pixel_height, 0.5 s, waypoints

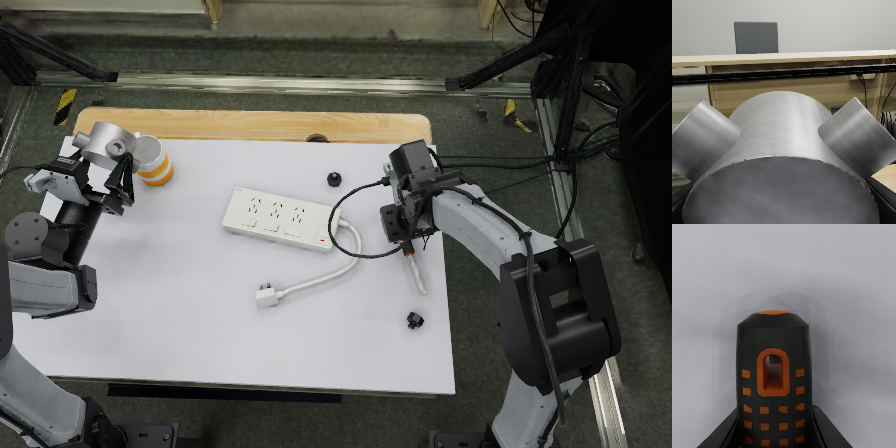R 134 801 375, -8 96 25, 96 1 26, 30. L -378 657 437, 24 -11 96, 97 -1 -24, 72. Camera 832, 1 90 43, 100 -1 0

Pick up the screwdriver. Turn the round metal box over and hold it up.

R404233022496502498482 L106156175500501499483
